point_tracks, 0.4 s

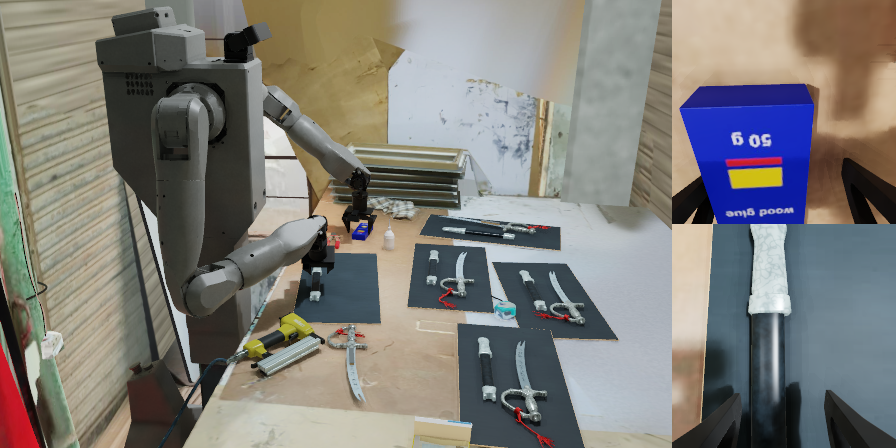R -54 149 2101, 2 63 77, 100 -1 -1, 51. L 89 27 2545, -1 92 39, -96 -12 25, 77. Camera 914, 0 -94 -34
0: (317.7, 247.9, 2.009)
1: (308.0, 270.8, 2.102)
2: (330.2, 270.7, 2.101)
10: (359.8, 202.1, 2.498)
11: (346.8, 229.6, 2.557)
12: (371.3, 232.7, 2.533)

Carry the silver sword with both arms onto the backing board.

0: (319.8, 249.2, 1.912)
1: (309.6, 273.3, 2.004)
2: (331.1, 273.1, 2.005)
10: (358.9, 190.6, 2.441)
11: (346.1, 219.7, 2.497)
12: (371.4, 222.0, 2.473)
